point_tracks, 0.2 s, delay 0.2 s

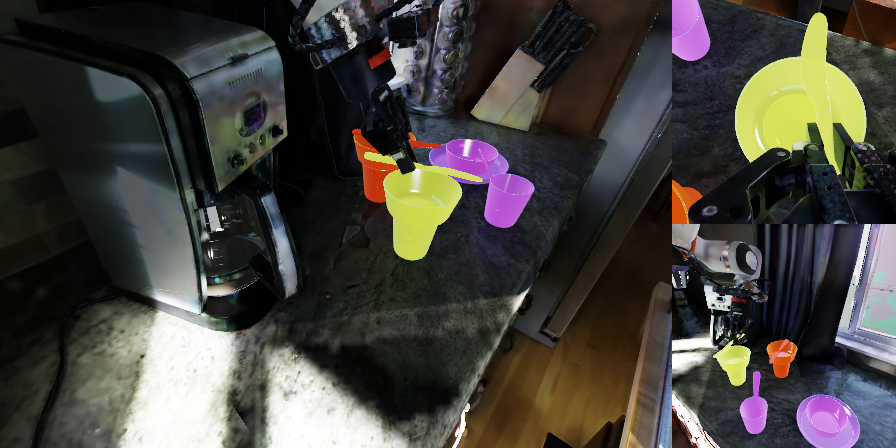R 104 -91 529, 48 80 36, -37 56 -74, 14. Camera 422, 2 -80 -61
0: (370.3, 85.3, 0.487)
1: (409.7, 157.1, 0.542)
2: (404.5, 167.1, 0.517)

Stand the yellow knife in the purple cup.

0: (372.2, 86.4, 0.487)
1: (410.5, 160.0, 0.537)
2: (407.5, 165.9, 0.522)
